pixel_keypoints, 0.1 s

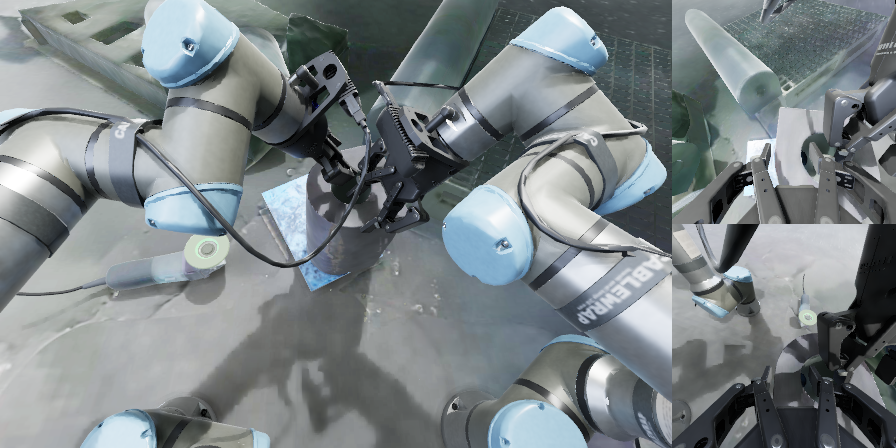R 39 -21 488, -61 48 63, -32 -87 36, 60. L 11 -112 524, 47 12 88, 41 85 -34, 61. Camera 745, 2 -49 -87

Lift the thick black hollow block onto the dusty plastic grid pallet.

R581416508533515507516452507 L468365507515430508497380504
